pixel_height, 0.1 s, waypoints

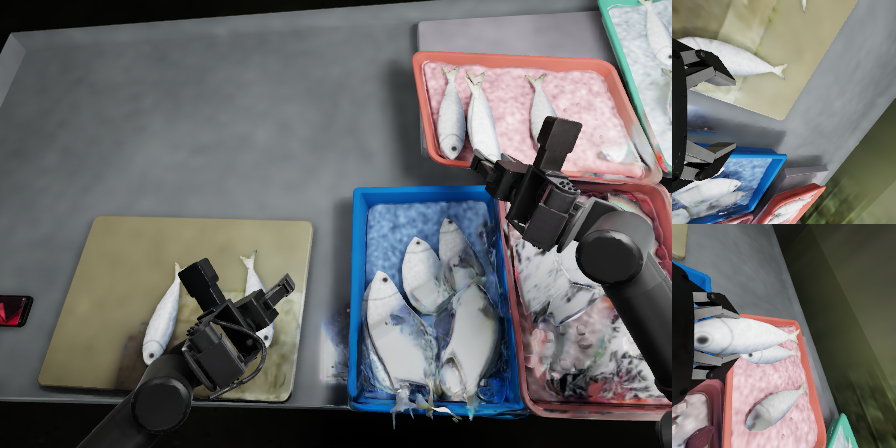R 200 736 471, -21 52 83, 93 37 1, 49. L -213 812 262, 21 70 68, 85 -47 23, 77. Camera 959, -10 90 43, 99 11 0

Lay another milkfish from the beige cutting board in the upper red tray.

R513143219499505474494 L264302128495499525502
